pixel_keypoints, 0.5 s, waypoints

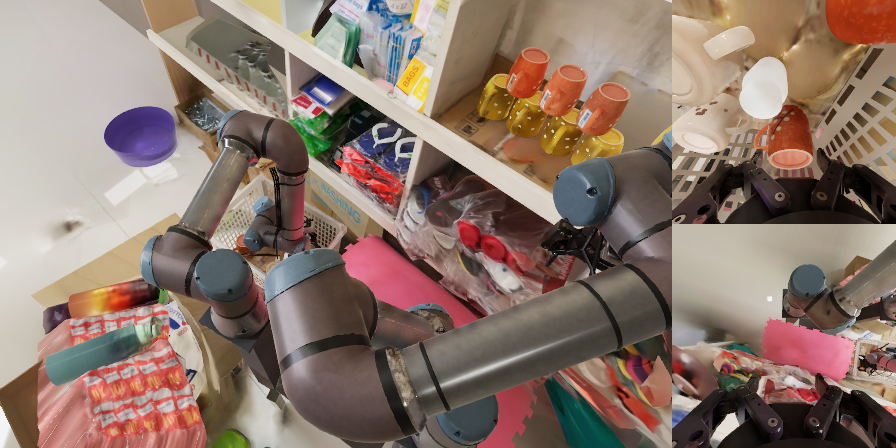R 420 86 725, -1 57 82, -88 -40 27, 88. L -85 131 1616, 58 65 49, 41 -75 52, 84. Camera 1723, 0 -57 -82

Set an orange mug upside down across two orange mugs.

R774517500 L460521500482540494476560507
